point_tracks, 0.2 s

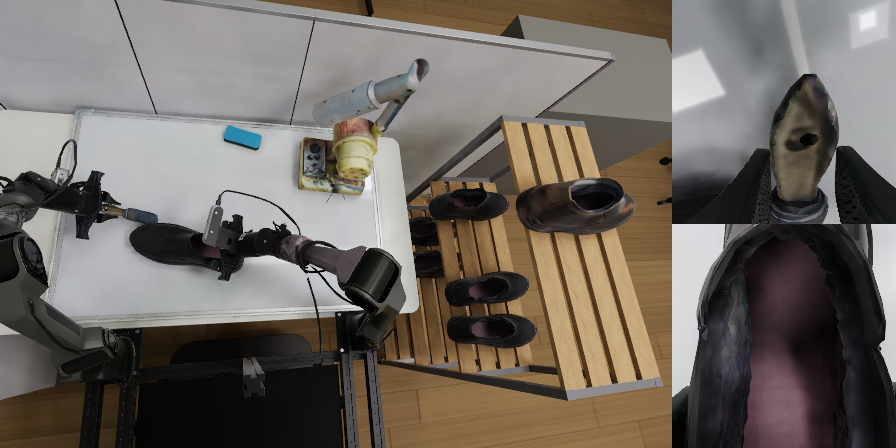R -312 62 931, -78 10 61, 13 -94 31, 74. L -575 -37 938, 15 12 98, 17 -98 10, 26. Camera 1057, 24 -29 -93
0: (243.2, 245.5, 0.858)
1: (209.4, 266.4, 0.917)
2: (218.0, 231.0, 0.946)
10: (72.1, 201.1, 0.820)
11: (114.3, 201.1, 0.940)
12: (110.3, 218.4, 0.935)

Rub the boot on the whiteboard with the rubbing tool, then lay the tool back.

0: (243.2, 245.6, 0.858)
1: (212.2, 260.2, 0.924)
2: (216.2, 240.1, 0.940)
10: (86.1, 193.1, 0.832)
11: (125.8, 202.4, 0.949)
12: (122.7, 209.5, 0.947)
